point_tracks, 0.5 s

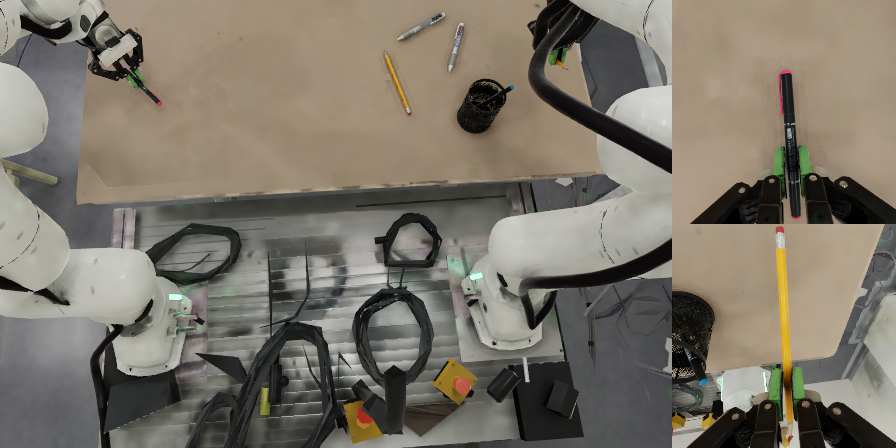R 448 -340 940, 19 58 79, 98 -18 -10, 6. L -457 -329 1060, 24 50 83, -71 68 -21, 9. Camera 971, 0 -28 -96
0: (569.4, -1.0, 0.845)
1: (550.4, 57.6, 0.942)
2: (563.7, 54.7, 0.939)
10: (101.3, 35.8, 0.960)
11: (130.9, 83.8, 1.057)
12: (141.1, 76.0, 1.063)

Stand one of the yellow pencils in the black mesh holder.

0: (547.8, -14.4, 0.830)
1: (545.5, 52.4, 0.901)
2: (554.7, 48.3, 0.901)
10: (128.9, 34.8, 0.941)
11: (161.3, 80.5, 1.040)
12: (167.1, 74.1, 1.045)
